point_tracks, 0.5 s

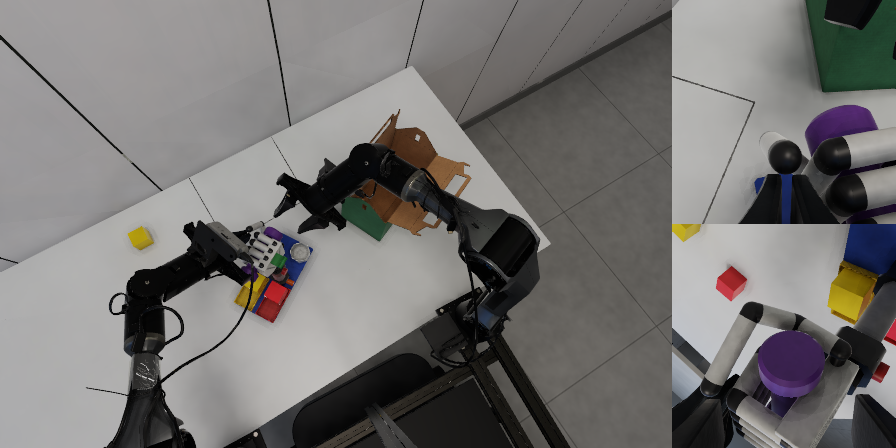R -93 -10 831, -69 45 57, 72 54 44, 55. L -190 28 832, 54 -39 75, 75 62 -22, 4. Camera 1038, 0 -31 -95
0: (330.7, 189.8, 0.763)
1: (276.1, 209.0, 0.814)
2: (304.2, 229.1, 0.847)
10: (195.9, 264.7, 0.742)
11: (246.8, 241.2, 0.829)
12: (238.6, 234.0, 0.834)

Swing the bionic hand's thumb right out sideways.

0: (330.7, 189.8, 0.763)
1: (275.9, 208.9, 0.814)
2: (304.3, 229.1, 0.847)
10: (209.5, 238.8, 0.741)
11: (255.9, 223.4, 0.839)
12: (247.8, 216.5, 0.844)
